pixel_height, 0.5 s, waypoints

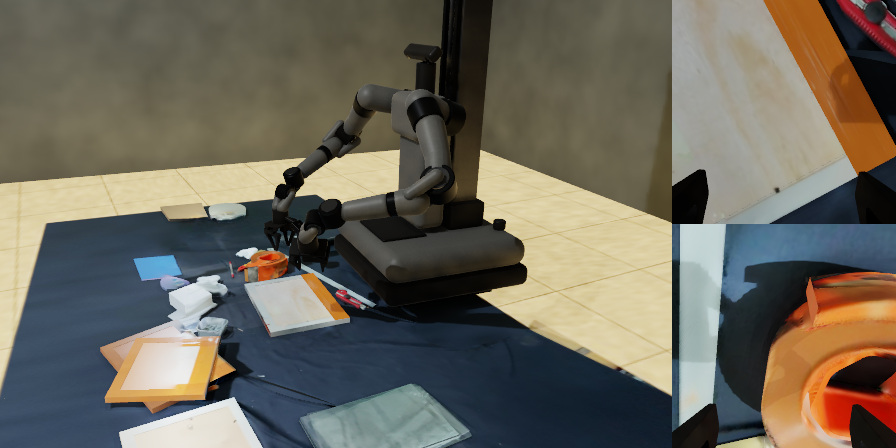R -191 791 1947, 1 100 1, -65 2 -76, 58. L -72 712 1581, 6 90 43, 99 0 -15, 65. Camera 880, 0 34 94, 100 0 0

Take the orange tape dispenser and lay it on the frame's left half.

R280244091500499501501 L311267168500500500501
